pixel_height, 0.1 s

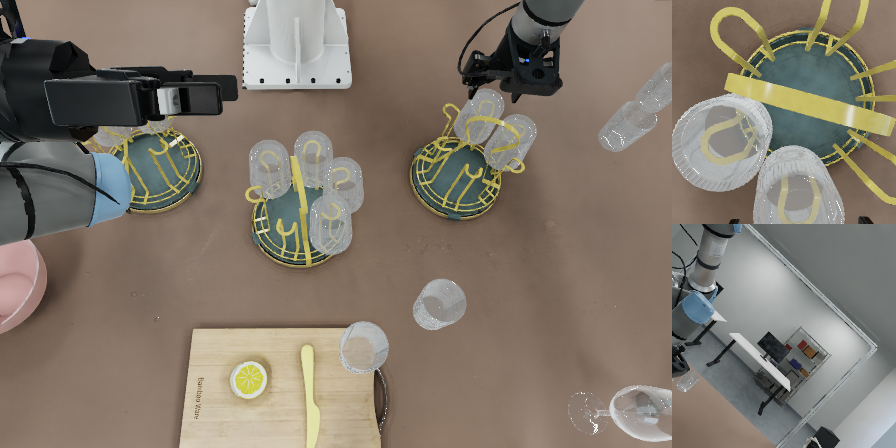R -65 276 235, 100 0 5, 4 -69 -73, 88. L 338 629 554, 3 100 8, -100 2 8, 79. Camera 815, 6 91 41, 100 -7 0

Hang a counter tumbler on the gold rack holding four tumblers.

R231093540500500500500 L498088211500500500499
